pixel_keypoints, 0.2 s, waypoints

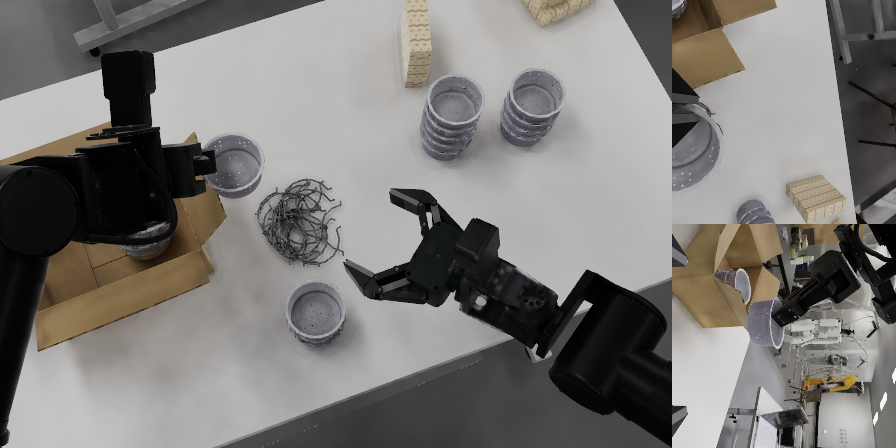R 34 4 981, -84 -43 33, 52 -80 30, 96. L -157 -74 979, 26 -19 95, 96 -4 -28, 7. Camera 1105, 0 -35 -94

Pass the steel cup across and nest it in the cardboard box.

R631612494515604502568484503 L300427496358405497342408495
